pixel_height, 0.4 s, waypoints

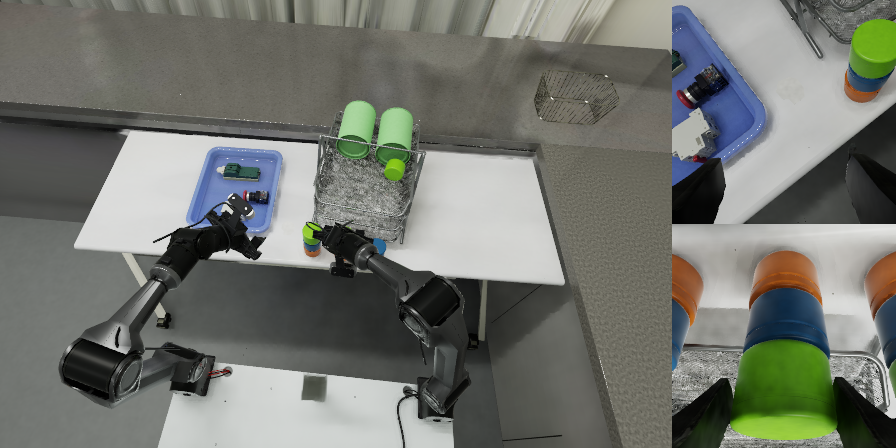R 42 901 506, 7 85 51, -99 0 15, 55. L -198 808 469, 30 77 57, 76 17 -62, 74. Camera 1011, 2 85 52, 100 -2 0

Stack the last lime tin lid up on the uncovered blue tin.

R343239115500500499511 L249231203500500500501
